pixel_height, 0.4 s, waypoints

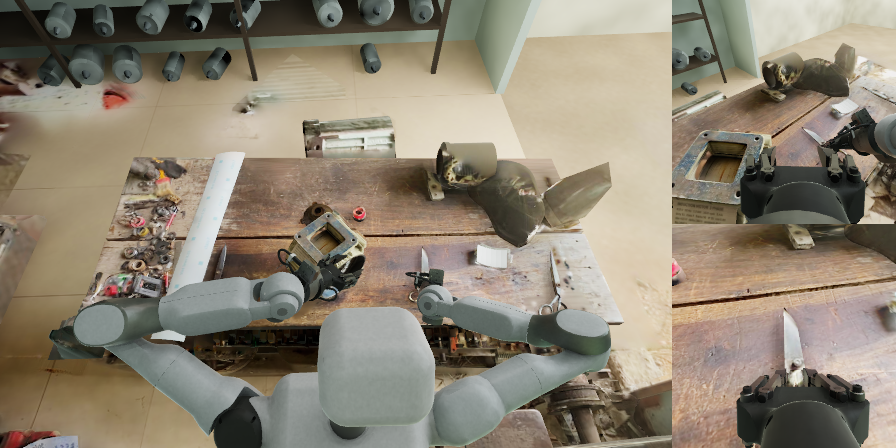R 285 1268 598, 10 77 63, 99 -1 -15, 24. L 22 953 489, 56 57 60, 72 1 -69, 62. Camera 1285, -2 84 55, 100 3 0

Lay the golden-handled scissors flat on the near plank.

R425277011500500500476 L353264332500500500501
